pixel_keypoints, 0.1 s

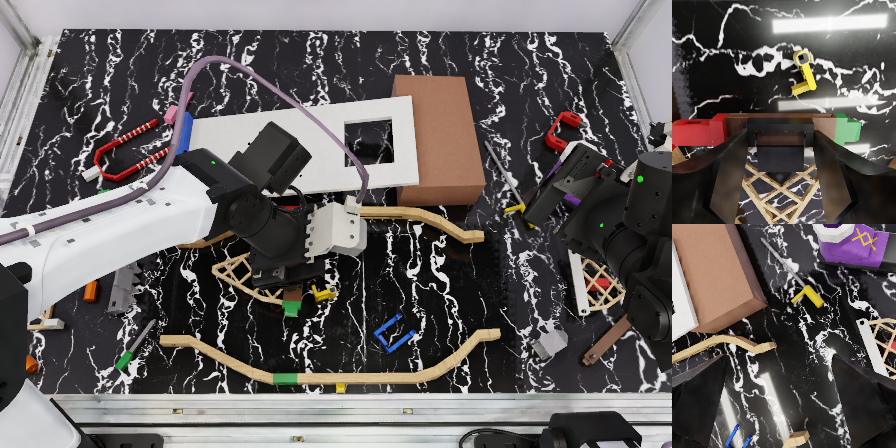R 281 -15 608, 11 -45 89, 90 43 11, 86. L -60 62 713, 48 45 76, -4 87 -49, 50. Camera 724, 1 -45 -89

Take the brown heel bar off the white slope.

R762557500 L405526499457597512458542498
